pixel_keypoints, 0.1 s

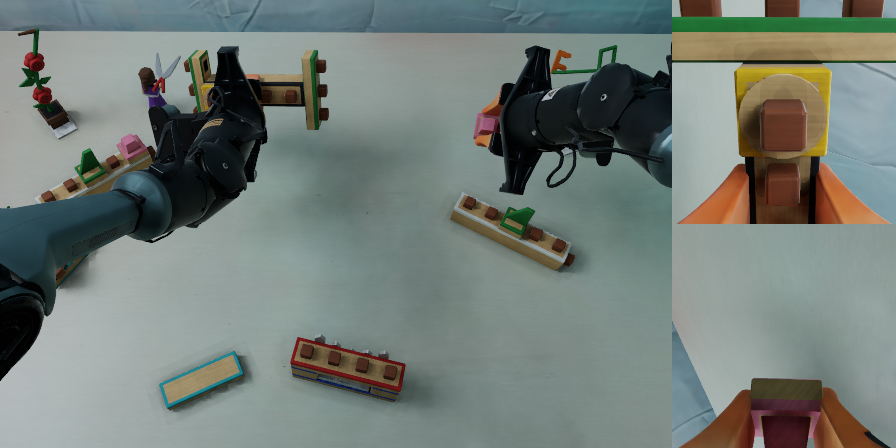R 194 -120 712, -27 -8 96, -18 98 3, 31. L -109 -164 730, 9 -57 81, -4 -82 -57, 31. Camera 706, 2 -48 -88

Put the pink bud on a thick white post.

R738358501675370503671393499 L392370498413295510415318486
